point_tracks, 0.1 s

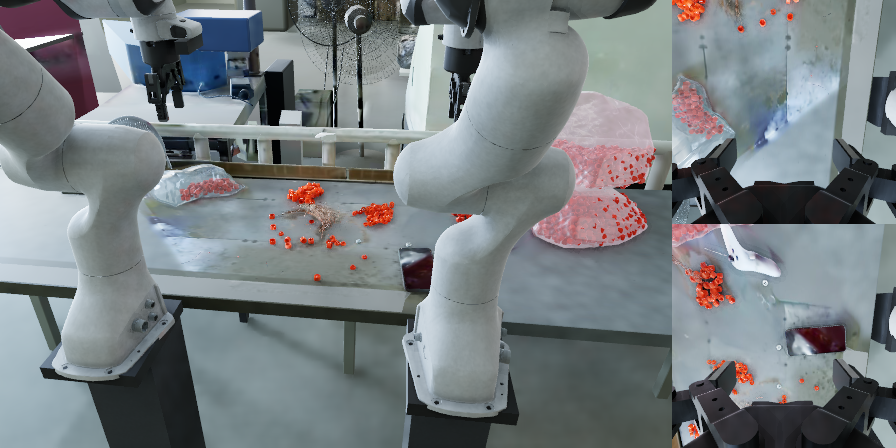R 248 -210 1049, 0 86 52, -9 51 -85, 85. L -360 -246 1110, 2 86 51, -9 51 -86, 85. Camera 666, 0 -87 -50
0: (463.3, 63.3, 0.987)
1: (453.4, 114.1, 1.094)
2: (458.8, 131.6, 1.004)
10: (160.9, 55.1, 1.049)
11: (162.3, 119.5, 1.065)
12: (180.2, 104.2, 1.155)

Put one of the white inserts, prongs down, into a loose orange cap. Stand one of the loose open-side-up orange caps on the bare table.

0: (461.6, 64.8, 0.989)
1: (452.6, 118.5, 1.079)
2: (456.2, 129.4, 1.023)
10: (162.8, 56.6, 1.051)
11: (164.1, 120.9, 1.067)
12: (181.8, 105.4, 1.157)
